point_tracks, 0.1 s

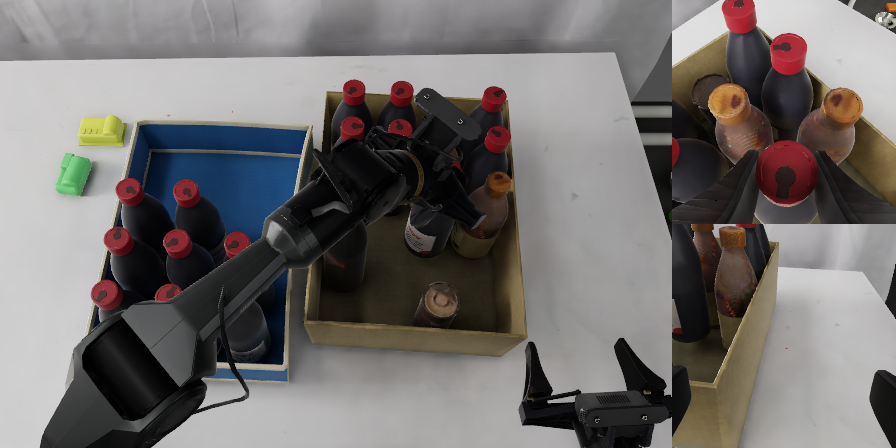R 283 152 711, -4 -74 67, 100 -5 1, 100. L 136 -64 750, 51 -11 85, 68 65 -33, 30. Camera 865, 1 -46 -89
0: (613.0, 455.7, 0.631)
1: (526.7, 356.2, 0.710)
2: (627.9, 351.2, 0.712)
10: (406.2, 176.3, 0.648)
11: (461.3, 185.3, 0.742)
12: (431.2, 159.9, 0.759)

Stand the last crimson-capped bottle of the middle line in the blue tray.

0: (613.2, 455.6, 0.631)
1: (526.8, 356.1, 0.710)
2: (628.2, 351.1, 0.712)
10: (383.9, 157.6, 0.607)
11: (433.9, 157.2, 0.707)
12: (420.8, 147.2, 0.713)
